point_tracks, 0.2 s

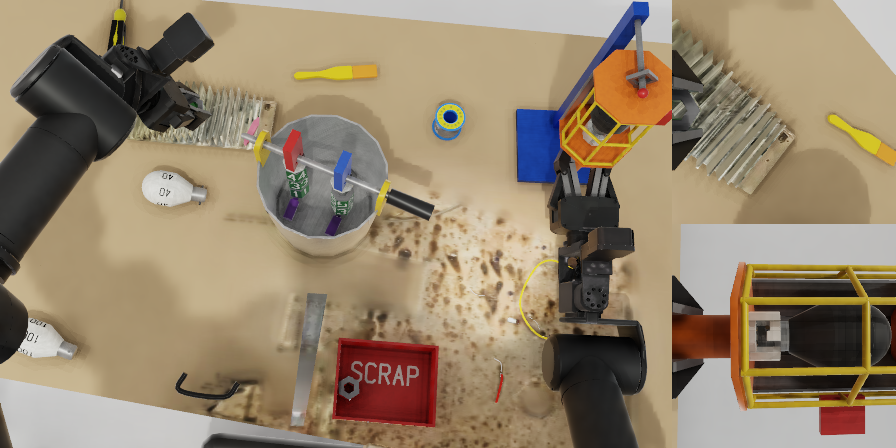R 346 -107 1037, 4 -99 14, 100 4 0, 30. L -212 -172 1107, 36 2 93, 55 81 -23, 28. Camera 1087, 0 -27 -96
0: (583.5, 232.6, 1.020)
1: (565.0, 147.1, 1.037)
2: (600.6, 148.4, 1.036)
10: (146.2, 93.9, 0.995)
11: (202.3, 121.3, 1.101)
12: (186.3, 96.6, 1.112)

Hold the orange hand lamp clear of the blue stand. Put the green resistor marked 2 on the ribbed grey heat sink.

0: (583.8, 232.1, 1.018)
1: (576.3, 146.7, 1.034)
2: (590.6, 147.2, 1.034)
10: (145.4, 94.9, 0.998)
11: (204.2, 126.6, 1.103)
12: (182.4, 93.1, 1.118)
